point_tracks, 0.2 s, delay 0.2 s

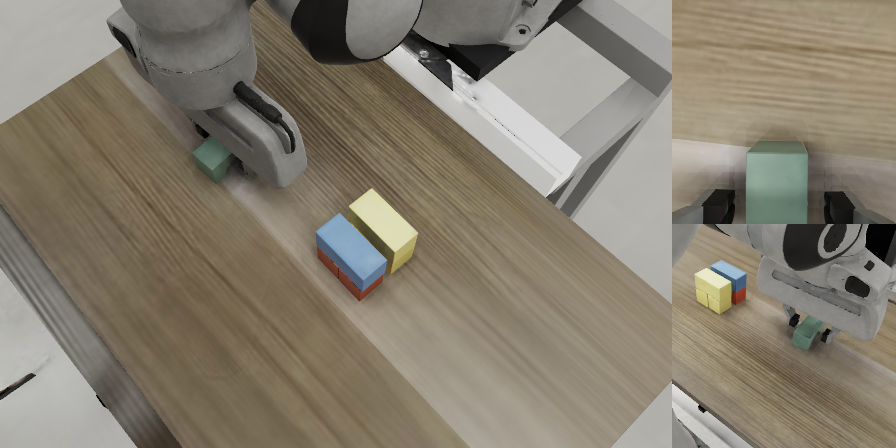R -109 -80 637, 1 45 89, -73 -60 31, 50. Camera 558, -1 -44 -90
0: (202.6, 60.5, 0.530)
1: (250.6, 163.2, 0.626)
2: (202.3, 122.9, 0.648)

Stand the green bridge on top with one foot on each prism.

0: (202.5, 65.8, 0.533)
1: (251.6, 167.9, 0.629)
2: (200.8, 125.3, 0.651)
